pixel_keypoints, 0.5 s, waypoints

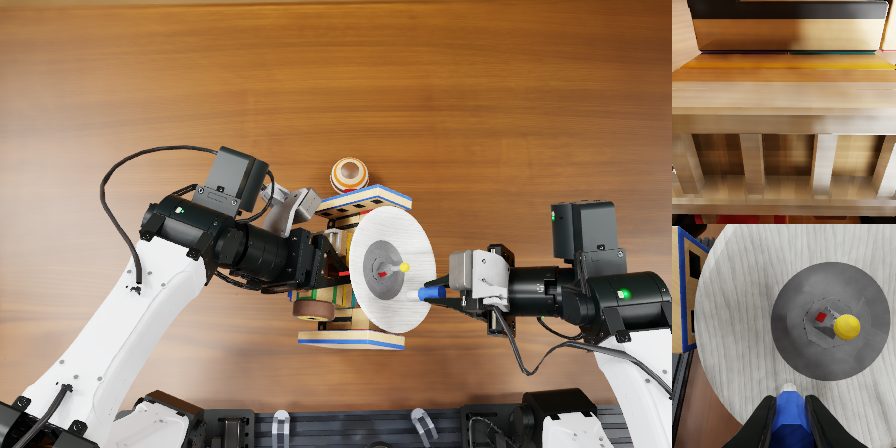R 122 85 700, -86 7 50, 8 -96 26, 17. L -12 70 743, 73 31 60, 67 -15 -73, 63. Camera 903, 0 -31 -95

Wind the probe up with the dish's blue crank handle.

R702580516602597516602571510 L415543494510579501473584491
